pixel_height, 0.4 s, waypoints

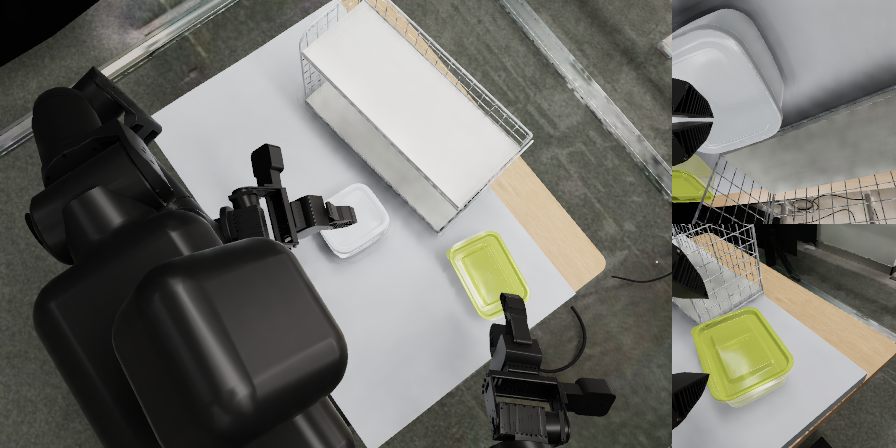R 281 953 51, 10 72 69, -9 69 -71, 61. L 24 1004 224, 67 73 17, 70 -69 18, 3. Camera 1098, 0 98 21, 100 0 0

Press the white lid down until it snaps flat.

R502314150500500500509 L349218094500500500499
